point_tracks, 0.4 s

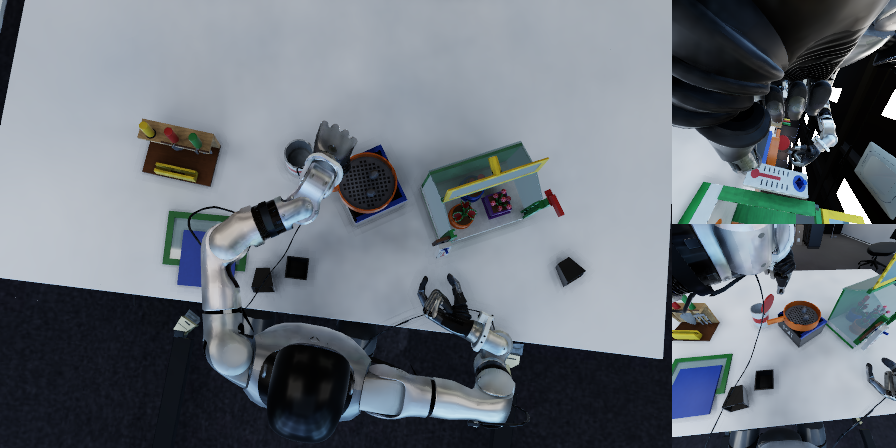R 198 107 1398, -10 -99 7, 99 -10 -1, 37, tips -13 -72 135, -14 -122 132, 0 -81 80, 14 -82 76, 29 -85 72. L 2 -125 1353, -6 18 98, 38 -91 19, 15, tips -5 78 132, -9 106 130, -1 80 80, 14 84 74, 31 84 74. Camera 1461, 0 -15 -99
0: (445.0, 341.7, 1.389)
1: (423.5, 280.9, 1.398)
2: (452.9, 278.0, 1.398)
3: (-0.013, -0.072, 0.135)
4: (-0.014, -0.122, 0.132)
5: (0.000, -0.081, 0.080)
6: (0.014, -0.082, 0.076)
7: (0.029, -0.085, 0.072)
10: (341.1, 138.3, 1.235)
11: (340.5, 149.1, 1.356)
12: (333.4, 165.8, 1.349)
13: (-0.005, 0.078, 0.132)
14: (-0.009, 0.106, 0.130)
15: (-0.001, 0.080, 0.080)
16: (0.014, 0.084, 0.074)
17: (0.031, 0.084, 0.074)

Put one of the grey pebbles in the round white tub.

0: (445.0, 341.6, 1.389)
1: (422.7, 281.0, 1.398)
2: (453.8, 277.9, 1.398)
4: (-0.013, -0.121, 0.132)
10: (306.8, 124.0, 1.237)
11: (314.2, 137.1, 1.357)
12: (308.0, 150.2, 1.353)
